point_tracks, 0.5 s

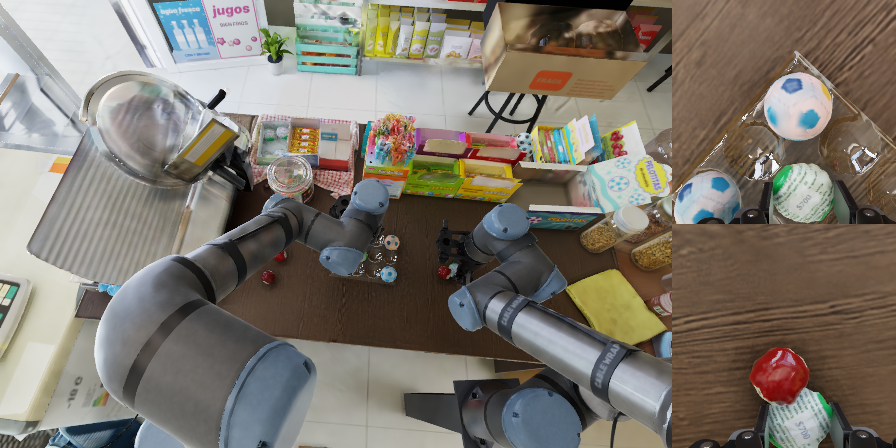R 333 127 963, -1 43 90, 18 -89 43, 44. L 64 79 975, -2 44 90, 82 -51 26, 45. Camera 939, 2 -43 -90
0: (472.6, 254.8, 0.855)
1: (456.3, 281.1, 0.950)
2: (456.9, 259.4, 0.977)
10: (362.5, 234.6, 0.867)
11: (368.0, 246.0, 0.983)
12: (349.4, 258.4, 0.966)

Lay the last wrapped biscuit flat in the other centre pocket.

0: (477.4, 249.7, 0.824)
1: (460.0, 276.4, 0.920)
2: (460.5, 256.1, 0.944)
10: (362.3, 230.4, 0.841)
11: (368.0, 242.5, 0.958)
12: (348.8, 255.3, 0.940)
